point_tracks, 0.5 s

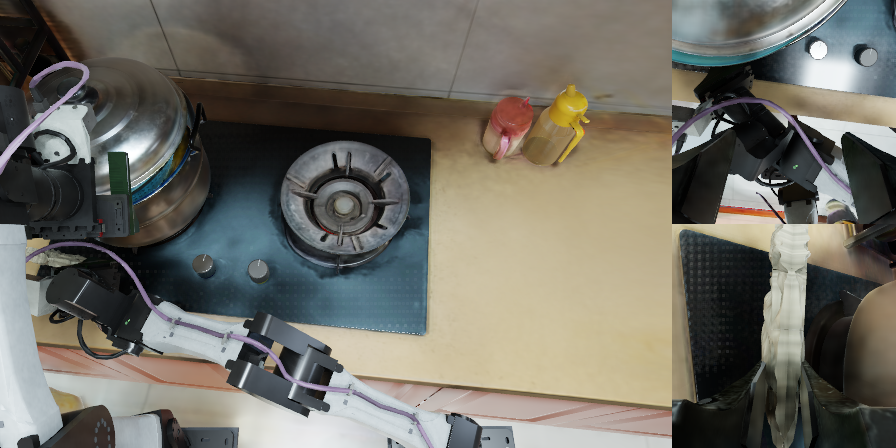R -447 81 888, -73 -32 60, 22 -94 -25, 25. L -314 -1 648, 0 -4 100, 100 -3 -1, 87. Camera 895, 0 -44 -90
0: (120.6, 296.1, 0.816)
1: (88.6, 280.1, 0.893)
2: (90.9, 257.3, 0.882)
10: (44.7, 227.8, 0.528)
11: (139.3, 222.3, 0.647)
12: (58.8, 224.7, 0.648)

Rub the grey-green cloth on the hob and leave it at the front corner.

0: (124.1, 300.9, 0.836)
1: (93.8, 281.1, 0.912)
2: (94.3, 271.1, 0.908)
10: (44.6, 227.8, 0.528)
11: (139.2, 222.4, 0.647)
12: (58.7, 224.7, 0.648)
